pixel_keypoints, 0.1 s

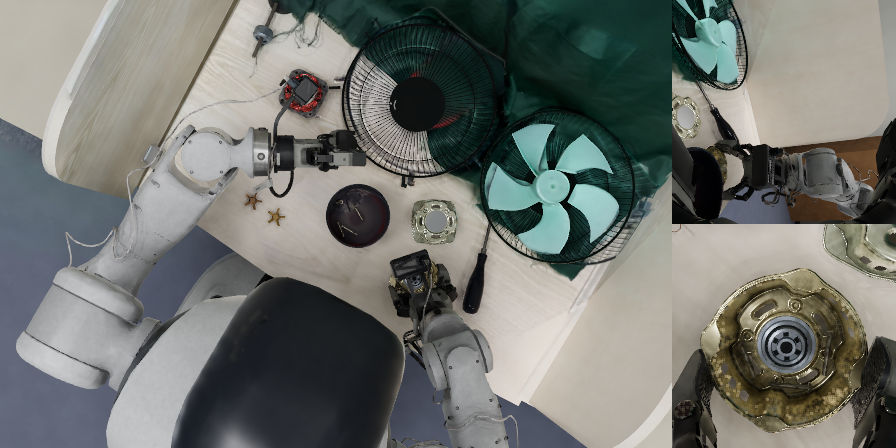R 153 108 1354, -18 -46 87, 95 -32 3, 97. L 44 -115 1134, 100 -2 7, 8 23 -97, 120. Camera 1387, 0 -4 -100

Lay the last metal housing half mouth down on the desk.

R601639480562592479599573480 L454395503533399499524392505
